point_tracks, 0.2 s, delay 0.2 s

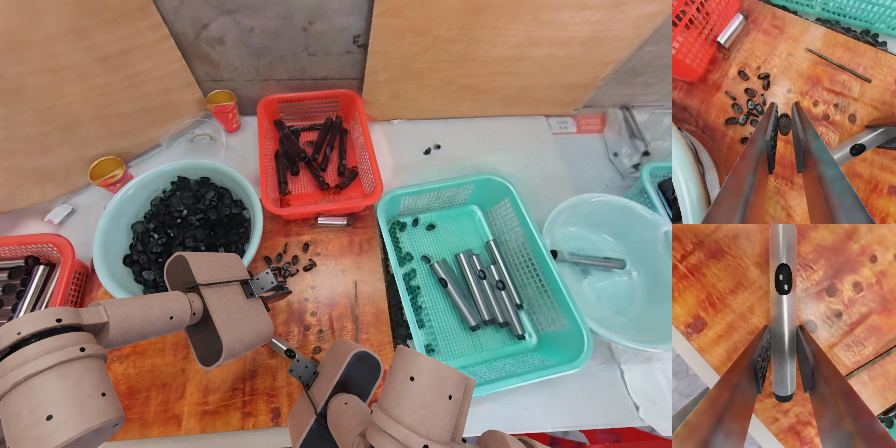R -41 260 537, -26 20 94, 55 -78 31, 22. L -98 118 534, 43 8 90, 51 80 -32, 12. Camera 638, 3 -39 -92
0: (329.4, 392.7, 0.423)
1: (306.3, 381.6, 0.530)
2: (319.9, 359.6, 0.543)
10: (229.9, 300.7, 0.426)
11: (284.5, 298.6, 0.529)
12: (276.4, 283.1, 0.539)

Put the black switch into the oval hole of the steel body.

0: (329.3, 392.5, 0.429)
1: (309.6, 375.5, 0.539)
2: (316.0, 365.2, 0.545)
10: (229.9, 300.8, 0.427)
11: (283.7, 297.3, 0.530)
12: (277.1, 284.6, 0.539)
